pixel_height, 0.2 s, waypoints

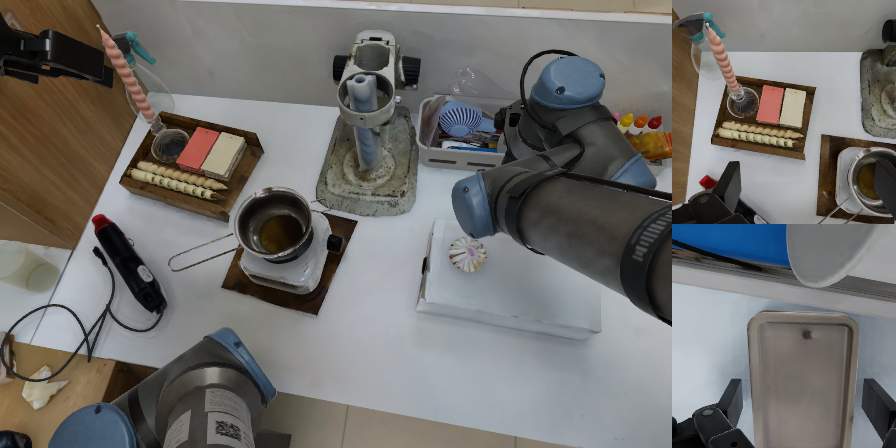R 248 744 393, 0 100 0, 100 0 0, 80. L -321 344 363, 10 88 46, 99 -2 -17, 88. Camera 753, -8 89 44, 100 9 0

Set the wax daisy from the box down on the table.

R508201022500499500501
